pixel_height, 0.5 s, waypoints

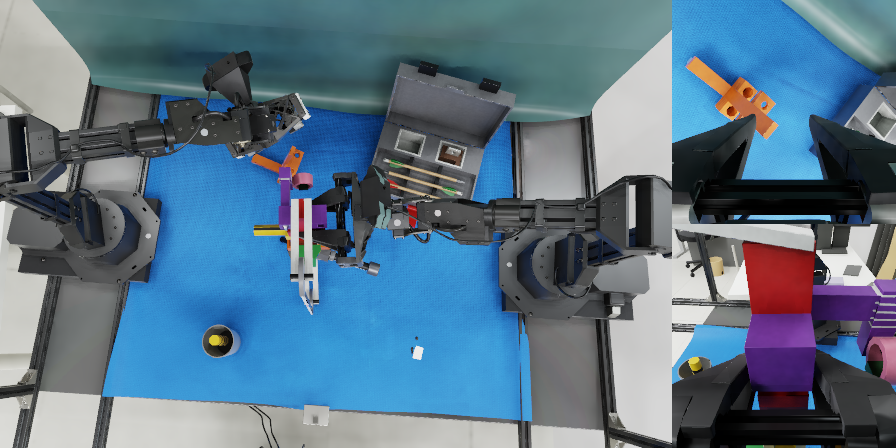R -49 755 198, -99 13 -4, -4 1 100, 30. L -98 824 403, 17 88 44, 86 -35 38, 39. Camera 1047, 1 97 25, 100 -1 0

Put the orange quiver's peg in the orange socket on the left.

R300223292500500500470 L289138199480437519501
